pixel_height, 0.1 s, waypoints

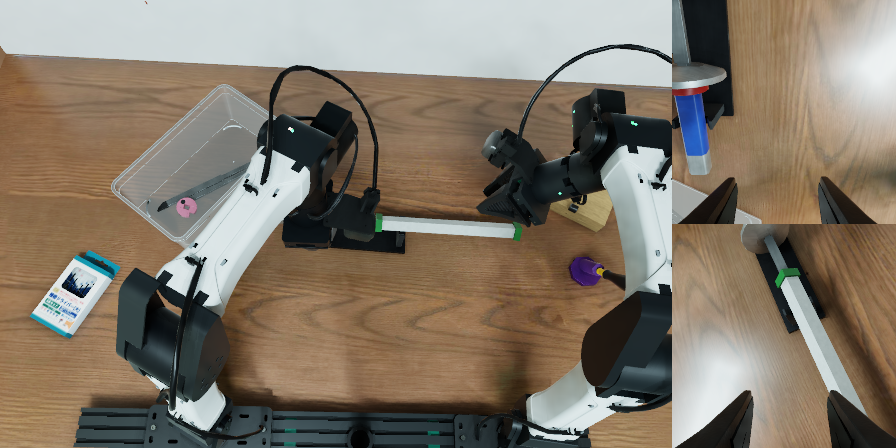R 248 705 355, -62 78 12, 44 22 87, 36. L -25 735 307, 5 100 -2, -6 -2 -100, 39. Camera 933, 1 91 41, 100 -2 0

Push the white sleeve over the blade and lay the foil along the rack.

R488200228500500500501 L311236202501502500501
